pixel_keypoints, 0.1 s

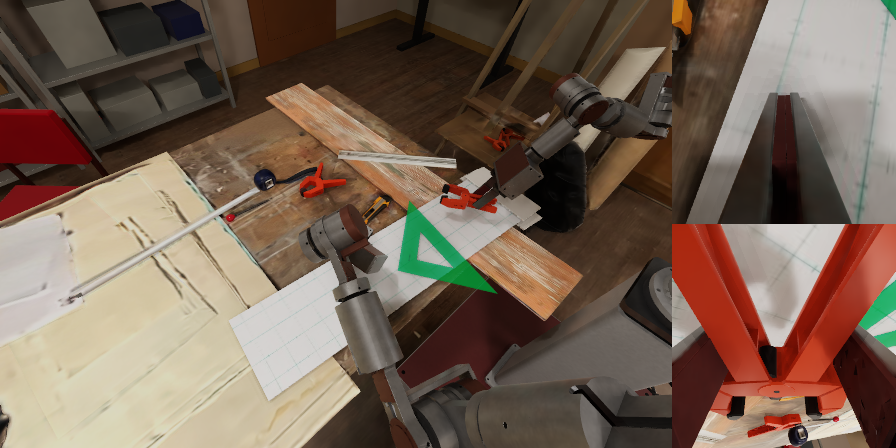R 387 -68 857, -51 58 63, -30 57 -77, 45. L 82 60 826, 41 8 91, 77 51 -39, 0. Camera 725, 0 -61 -79

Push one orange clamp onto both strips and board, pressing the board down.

R681411502644460468643462507 L514533500
